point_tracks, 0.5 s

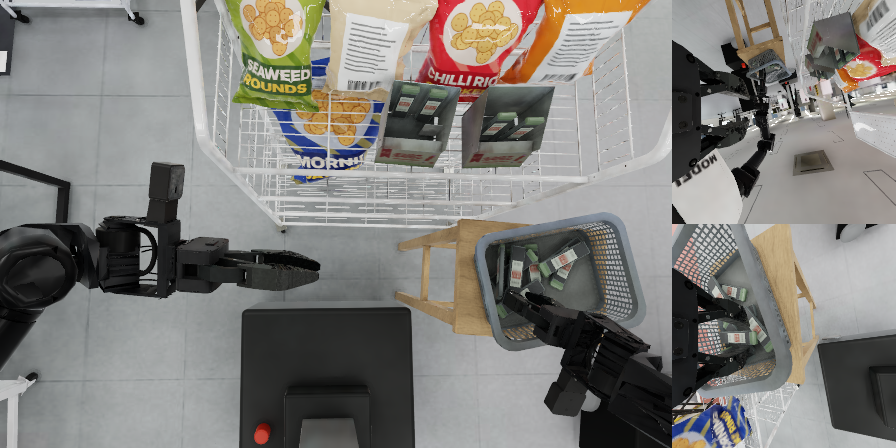R 376 144 780, -7 -22 97, -98 -17 -11, 42. L -31 62 499, 100 7 1, 0 16 -99, 43. Camera 697, 3 -11 -99
0: (556.2, 321.4, 0.663)
1: (532.7, 296.3, 0.783)
2: (504.9, 291.9, 0.776)
10: (220.7, 264.5, 0.498)
11: (310.4, 278.4, 0.468)
12: (313.6, 264.7, 0.530)

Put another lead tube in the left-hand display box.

0: (553.0, 321.2, 0.672)
1: (530.3, 296.6, 0.792)
2: (502.6, 292.2, 0.786)
10: (220.7, 264.4, 0.498)
11: (310.3, 278.3, 0.467)
12: (313.6, 264.6, 0.530)
